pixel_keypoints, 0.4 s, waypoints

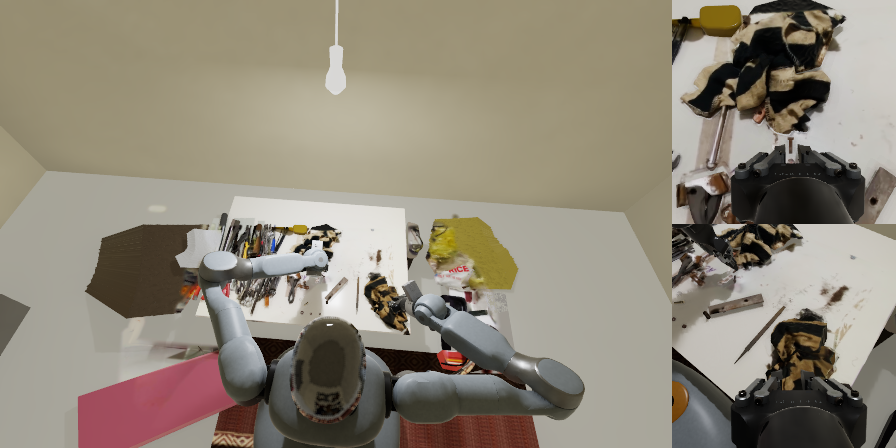R 217 307 1297, -28 14 95, 85 -42 31, 24. L -78 210 1498, 1 25 97, 100 7 -2, 17. Camera 1376, 1 -56 -83

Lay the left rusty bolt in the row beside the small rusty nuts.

R568619500549620498559610501 L482564506485568506481568505
